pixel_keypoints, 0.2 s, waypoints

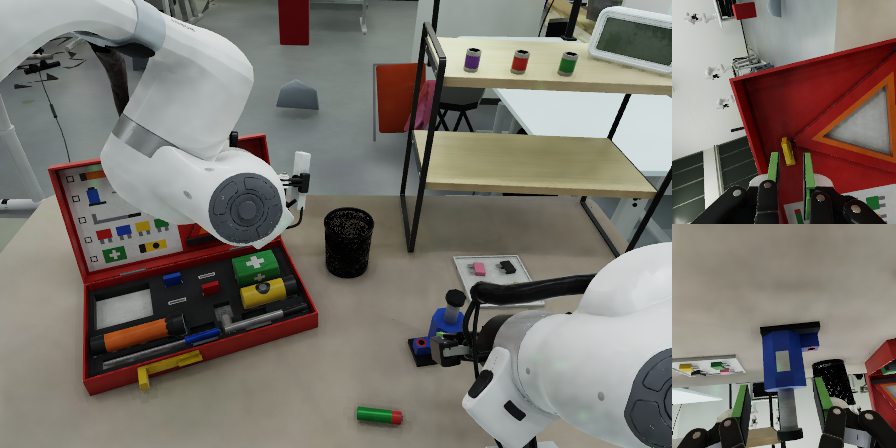R 172 152 632, -16 13 98, -98 9 -17, 62. L -183 -90 747, -28 -23 93, -8 97 22, 19. Camera 582, 3 -79 -61

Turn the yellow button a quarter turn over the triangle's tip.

R672684500652662499600673501 L397434504388433502385393496
